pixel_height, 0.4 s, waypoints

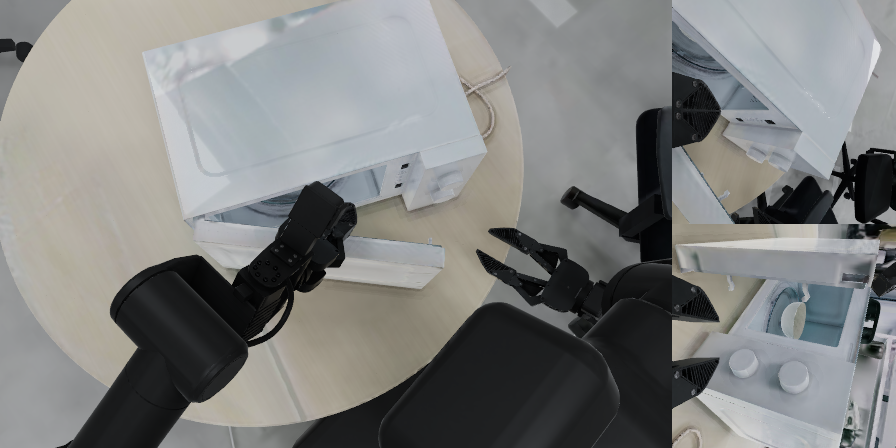R 250 977 205, -79 24 56, 52 -20 83, 34. L 14 832 214, 44 69 58, 80 0 -60, 0. Camera 1097, 0 97 23, 100 0 0

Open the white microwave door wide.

R491241120500500500499 L347216242501501500500
